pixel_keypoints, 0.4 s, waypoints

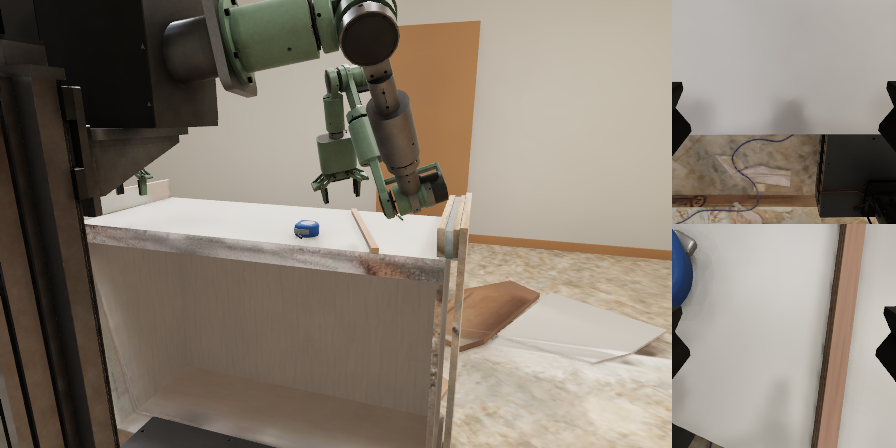R 15 -70 1156, 8 76 64, 96 -23 16, 75. L -652 -91 1334, 3 97 24, 96 5 -29, 75. Camera 335, 0 -97 -25

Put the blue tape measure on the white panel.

R471413532462464546495464520 L293401501311458501287457501
